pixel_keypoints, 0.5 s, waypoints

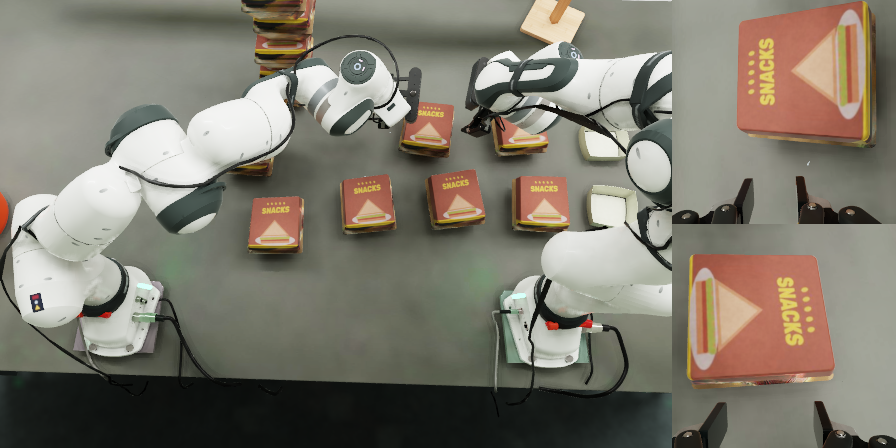R 345 -275 1272, -33 15 93, 24 -94 23, 64. L 147 -301 1271, 30 1 95, -9 100 2, 34. Camera 1242, 0 -33 -94

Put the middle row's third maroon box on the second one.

R659318502627364502632325501 L552311518559339518561313517
